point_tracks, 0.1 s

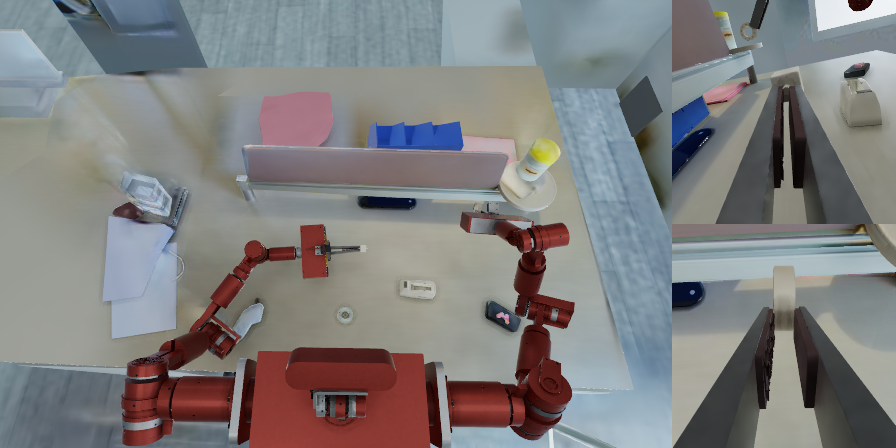R 431 -28 1121, 6 -22 97, 100 8 -4, 11. L 62 78 1168, 100 -6 3, 7 97 -21, 3. Camera 1213, -1 -41 -91
0: (493.9, 223.2, 1.004)
1: (474.4, 214.1, 1.121)
2: (484.9, 214.9, 1.120)
10: (317.4, 251.5, 1.164)
11: (356.0, 252.6, 1.165)
12: (355.5, 245.3, 1.170)

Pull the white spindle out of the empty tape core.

0: (516.7, 220.0, 1.002)
1: (496.1, 210.3, 1.119)
2: (504.5, 210.9, 1.118)
10: (317.4, 251.5, 1.165)
11: (356.0, 252.1, 1.166)
12: (355.5, 245.8, 1.170)
